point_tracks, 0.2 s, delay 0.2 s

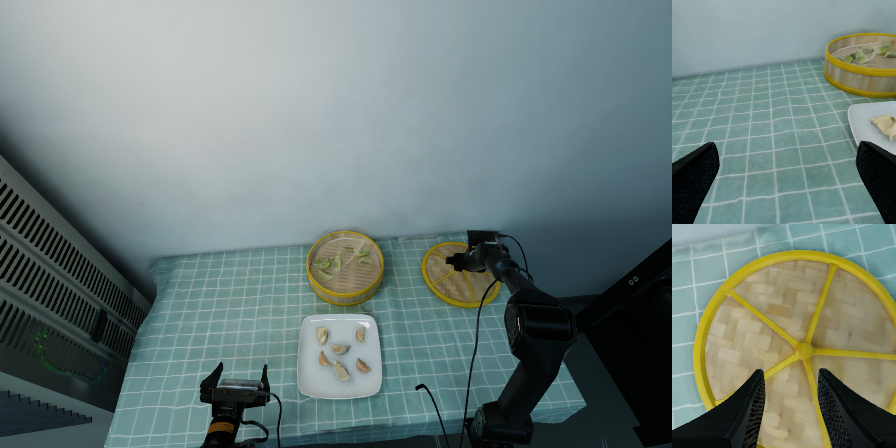R 404 128 1009, 7 24 97, 99 7 -9, 38. L -225 350 765, 1 -49 87, 100 7 2, 99. Camera 953, -3 -66 -75
0: (476.9, 259.5, 0.892)
1: (454.1, 263.8, 1.011)
2: (472.8, 265.2, 1.006)
10: (226.7, 421.4, 0.660)
11: (267.3, 371.4, 0.766)
12: (217.4, 368.4, 0.763)

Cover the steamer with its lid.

0: (479.1, 258.4, 0.897)
1: (456.6, 262.1, 1.017)
2: (474.9, 263.6, 1.011)
10: (226.7, 421.3, 0.660)
11: (267.4, 371.4, 0.766)
12: (217.4, 368.4, 0.763)
